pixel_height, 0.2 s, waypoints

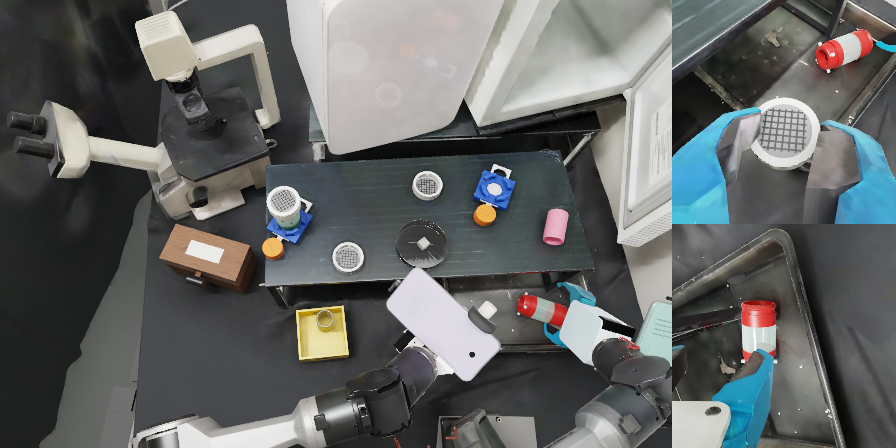R 404 797 176, 17 88 45, -25 48 -84, 64. L 213 795 155, 58 68 45, 68 -9 -73, 41. Camera 910, 0 92 40, 100 0 0

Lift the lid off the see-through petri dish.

R563311136498495492501 L471318101504503501459
